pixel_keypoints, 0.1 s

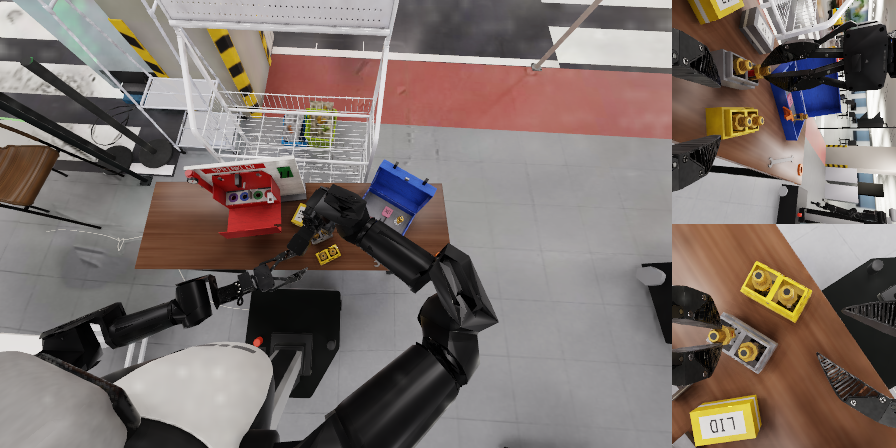R -43 20 754, -1 26 96, -83 -53 13, 16. L -115 129 738, 86 -34 38, 43 88 -19, 52. Camera 854, 0 -26 -97

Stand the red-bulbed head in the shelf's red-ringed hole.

R485487446490505456485500453 L422569441462560439455534432
